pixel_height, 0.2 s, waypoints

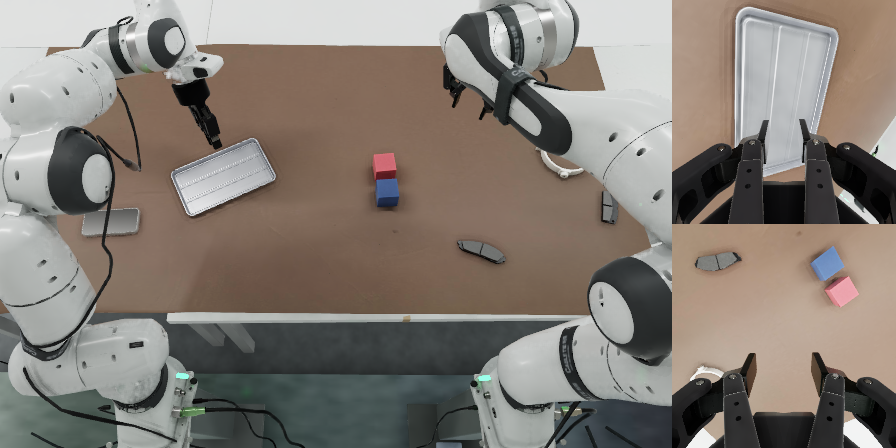R 261 796 632, 0 100 0, -85 0 53, 56. L -306 1001 696, 22 88 -42, 51 -47 -72, 30. Camera 1092, -1 90 43, 100 1 0

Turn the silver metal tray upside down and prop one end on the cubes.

R470108296500500500501 L208144059496513490499
